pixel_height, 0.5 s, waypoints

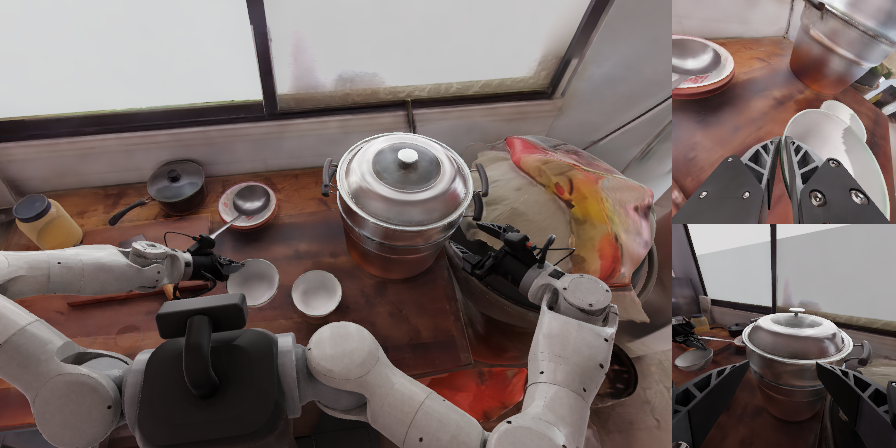R 287 718 497, -56 26 78, 81 -2 59, 80. L -266 938 555, 65 65 40, 70 -31 -64, 5. Camera 1073, 0 80 60, 100 0 0

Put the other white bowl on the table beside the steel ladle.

L267241095501472500495
